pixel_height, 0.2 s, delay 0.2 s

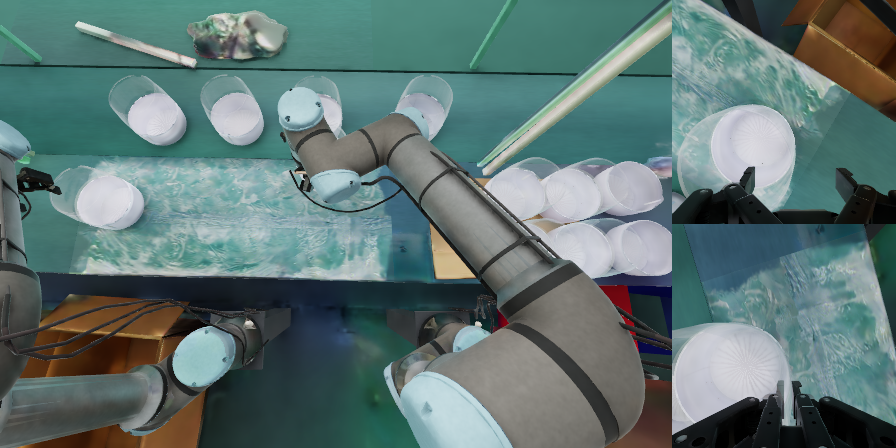R -59 729 295, 0 100 0, -29 0 -96, 11. L -768 713 232, 0 100 1, -87 0 -50, 88. Camera 910, 0 97 23, 100 0 0

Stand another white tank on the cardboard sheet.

R388188206499544500489 L043200197500500500500
